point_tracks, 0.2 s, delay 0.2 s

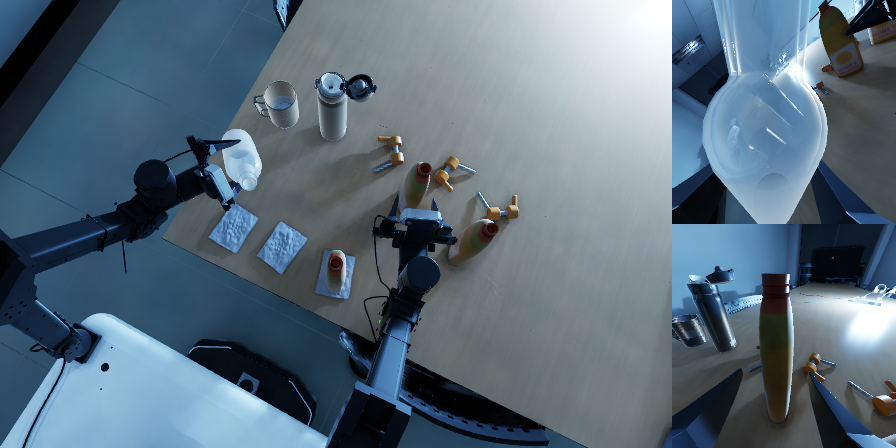R 169 -44 875, 11 -92 37, 99 12 0, 72. L -198 -138 874, 84 -47 25, 30 81 51, 72. Camera 973, 0 -23 -97
0: (413.2, 257.3, 0.831)
1: (393.9, 200.8, 0.875)
2: (437.0, 205.9, 0.875)
10: (189.7, 184.4, 0.844)
11: (251.4, 177.7, 0.897)
12: (233.2, 139.0, 0.850)

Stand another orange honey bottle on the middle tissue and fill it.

0: (415.5, 236.2, 0.829)
1: (396.4, 179.2, 0.866)
2: (440.4, 183.8, 0.864)
10: (188.9, 184.0, 0.841)
11: (247.2, 169.7, 0.883)
12: (237.4, 148.1, 0.857)
